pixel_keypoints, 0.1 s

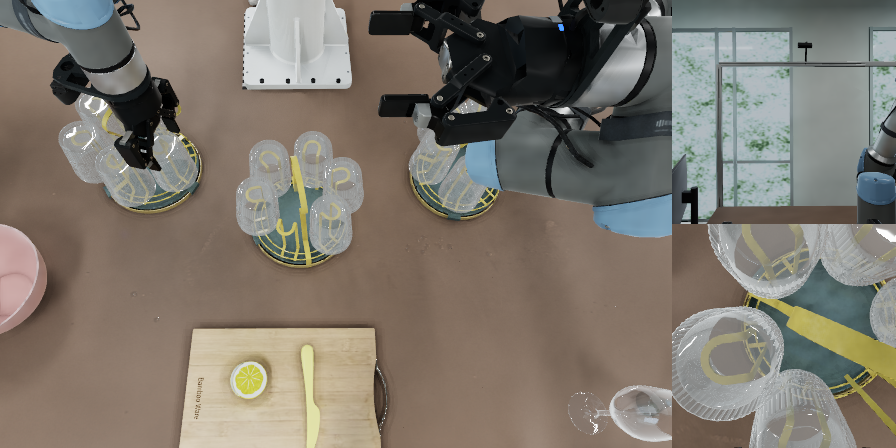R -300 -132 758, 0 44 90, 24 -87 42, 80. L 31 -136 363, -100 3 -8, -6 -91 40, 88. Camera 815, 7 -41 -91

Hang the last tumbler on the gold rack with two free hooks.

R299311485315420485340348489 L673260500
